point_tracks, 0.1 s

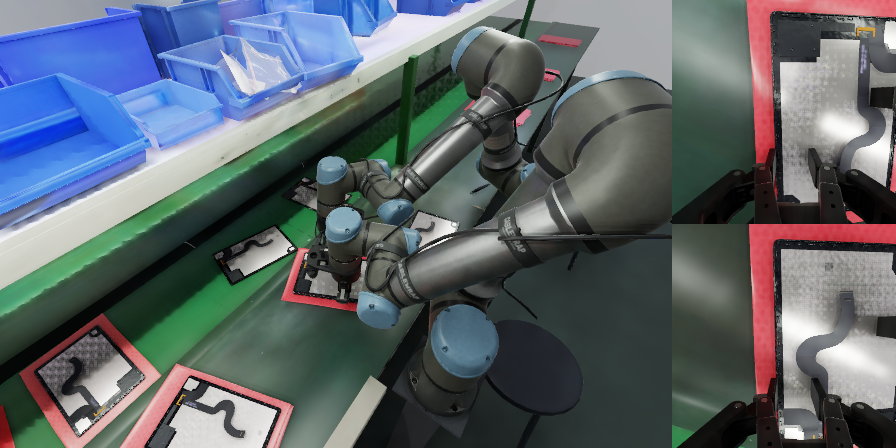R -17 102 996, -1 80 61, -18 60 -78, 39. L 28 190 904, 3 61 79, 18 -78 60, 39. Camera 790, 0 -72 -69
0: (330.4, 226.2, 0.923)
1: (332.3, 250.8, 1.019)
2: (328.6, 263.9, 0.972)
10: (345.8, 270.7, 0.809)
11: (347.6, 282.8, 0.921)
12: (344.3, 302.1, 0.886)

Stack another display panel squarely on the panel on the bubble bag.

0: (330.6, 227.0, 0.924)
1: (332.5, 251.7, 1.019)
2: (328.9, 264.5, 0.973)
10: (345.7, 270.9, 0.810)
11: (347.5, 282.8, 0.922)
12: (344.1, 301.9, 0.888)
